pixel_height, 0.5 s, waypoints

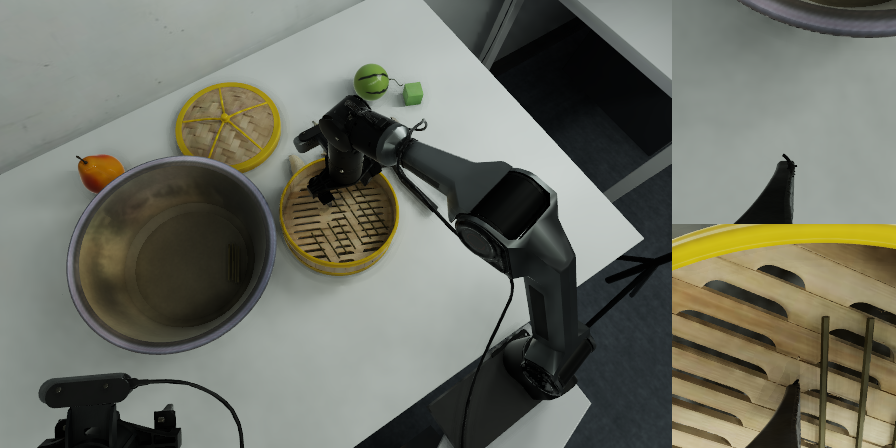R 24 741 348, 2 100 -1, 84 -1 54, 74. L -251 601 -38, -11 94 34, 99 9 7, 77. Camera 783, 1 94 35, 100 -1 0

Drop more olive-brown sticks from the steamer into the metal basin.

R345191035500500501501 L134417182500500500501
